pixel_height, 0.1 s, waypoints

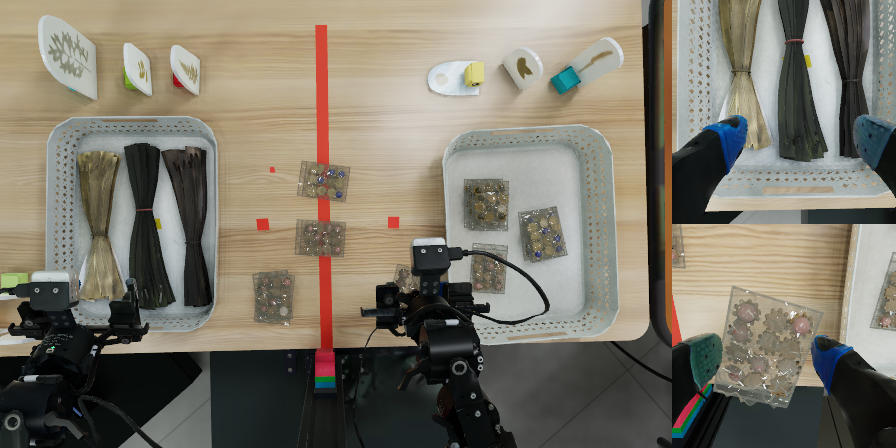R 125 747 -95, -3 97 23, 100 2 3, 56. L -306 702 -84, 0 82 57, 100 -1 0, 70. Camera 855, 1 100 0, 100 -1 0

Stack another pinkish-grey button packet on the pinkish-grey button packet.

R441281108502503498460 L103285154500500500501
